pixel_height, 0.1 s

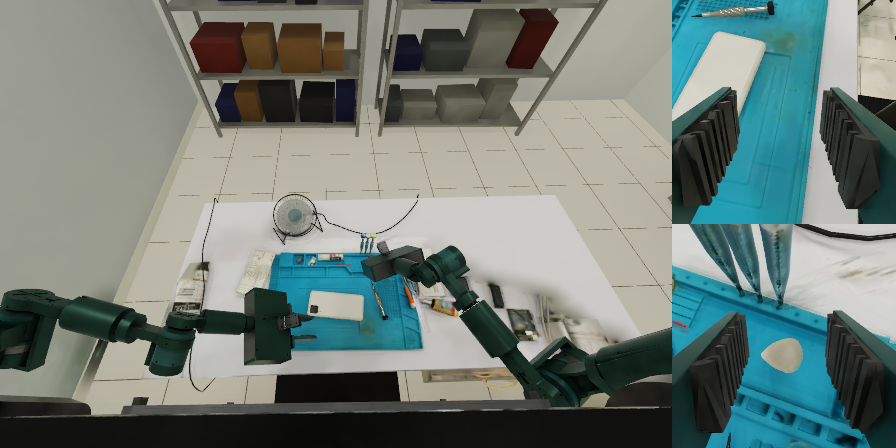R 126 787 402, -21 80 57, 94 0 35, 38. L -72 717 166, 69 71 12, 17 -1 -98, 40. Base. Camera 847, 0 83 56, 100 1 0

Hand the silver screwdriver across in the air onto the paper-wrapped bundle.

R378255071500500500501 L309328130500500500499 B500500500
